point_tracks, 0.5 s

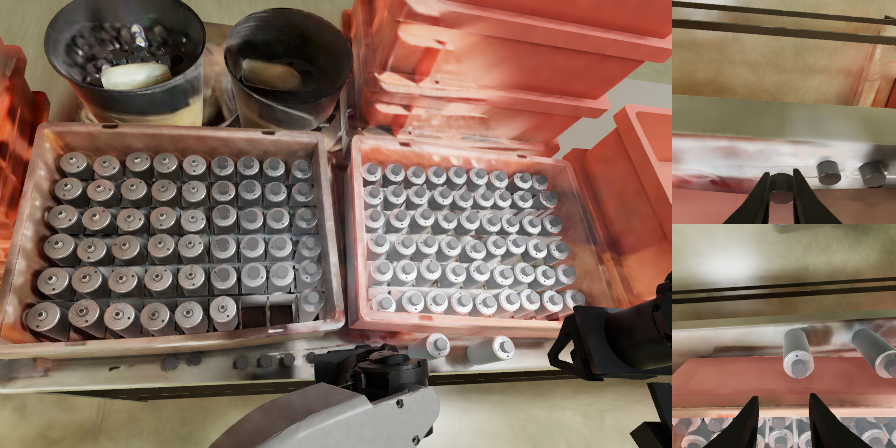R 279 160 467, -19 49 85, -98 -10 -17, 31. L 7 205 544, -22 24 95, -97 3 -23, 14. Camera 602, 20 -43 -88
0: (657.7, 332.2, 0.364)
1: (586.3, 357.9, 0.471)
2: (549.0, 356.2, 0.462)
10: (365.7, 382.7, 0.431)
11: (328.9, 371.7, 0.540)
12: (352.3, 368.9, 0.548)

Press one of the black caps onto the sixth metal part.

0: (657.7, 332.1, 0.364)
1: (586.7, 357.8, 0.471)
2: (548.5, 356.1, 0.462)
10: (359.2, 349.1, 0.337)
11: (322.7, 365.1, 0.441)
12: (346.1, 358.8, 0.448)
